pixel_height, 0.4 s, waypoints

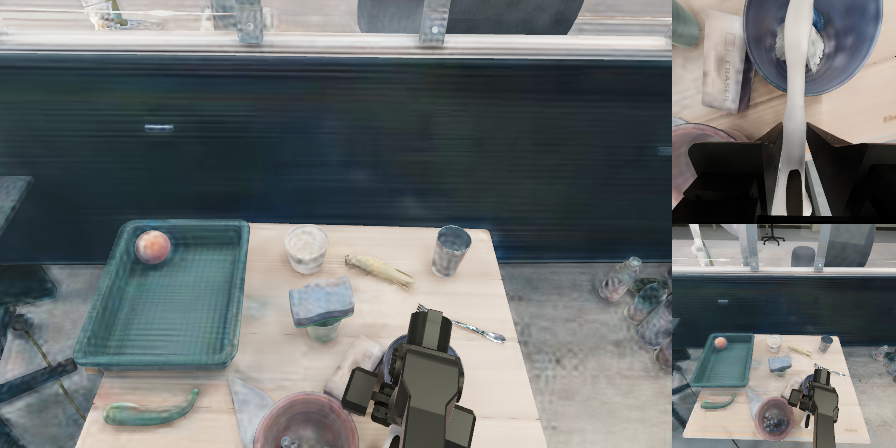R 119 741 257, 1 99 16, 94 5 -35, 20. Camera 828, 2 74 67, 100 -2 0

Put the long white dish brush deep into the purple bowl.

R400421083500500500480
